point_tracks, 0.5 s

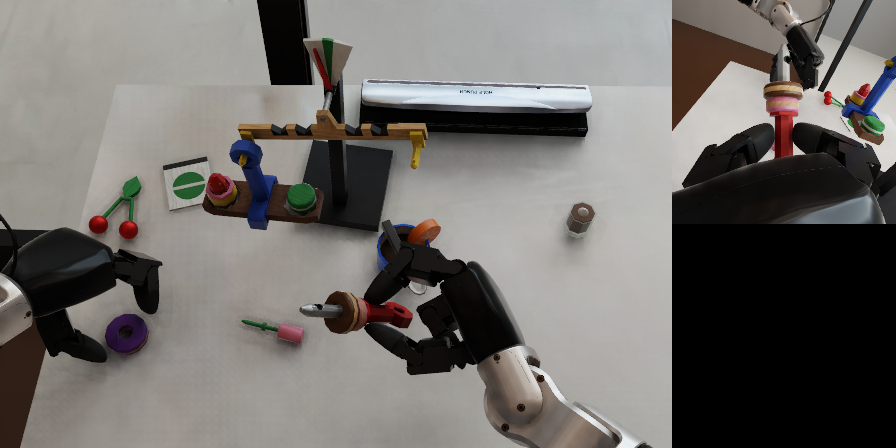R 33 77 660, -95 9 29, -3 -98 20, 14, tips -12 67 124, -12 90 121, -48 37 56. L -204 100 744, 41 71 57, 67 -66 34, 49, tips 26 56 123, 28 114 129, 51 42 48. Camera 708, -4 -50 -87
0: (517.4, 306.0, 0.625)
1: (375.1, 333.9, 0.657)
2: (373.6, 293.6, 0.664)
3: (-0.012, 0.067, 0.124)
4: (-0.012, 0.090, 0.121)
5: (-0.048, 0.037, 0.056)
10: (46.0, 240.9, 0.675)
11: (151.1, 302.5, 0.756)
12: (96.7, 353.1, 0.732)
13: (0.026, 0.056, 0.123)
14: (0.028, 0.114, 0.129)
15: (0.051, 0.042, 0.048)

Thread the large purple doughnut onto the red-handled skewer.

0: (517.4, 306.0, 0.625)
1: (374.8, 325.4, 0.658)
2: (373.9, 302.0, 0.662)
10: (53.1, 247.9, 0.683)
11: (158.1, 307.2, 0.764)
12: (97.9, 362.2, 0.738)
15: (0.051, 0.043, 0.048)
